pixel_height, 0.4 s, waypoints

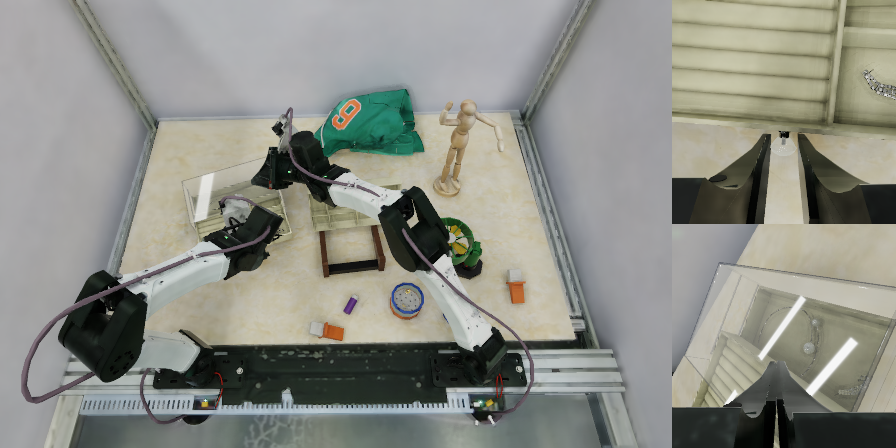R -228 832 612, -87 30 39, 48 67 57, 0. L -242 890 439, -29 72 63, 92 4 39, 19. Camera 952, -3 87 50, 100 3 0

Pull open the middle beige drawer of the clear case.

R260187092493502492500 L251251060499502496497
